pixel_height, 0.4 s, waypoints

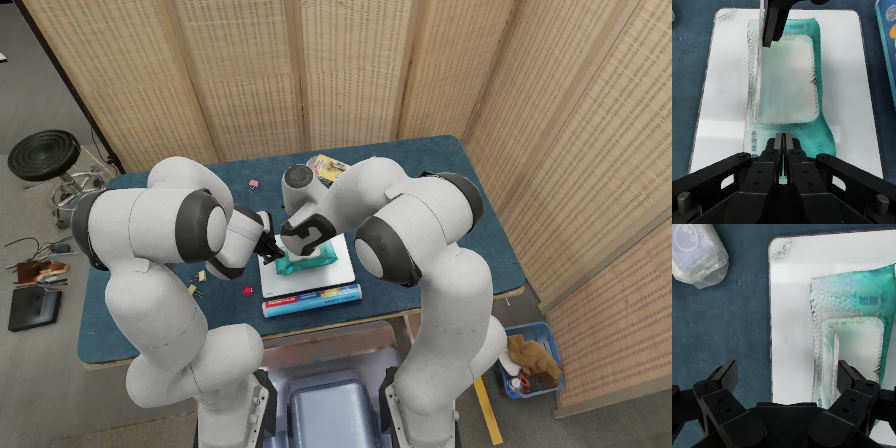R -98 1025 669, -5 97 22, 21 22 -95, 85. L -170 1076 593, 50 86 10, 21 0 -98, 1. Camera 1140, 1 84 55, 100 -1 0

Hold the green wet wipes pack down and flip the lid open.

R300217109500500500501 L279254061500500501499
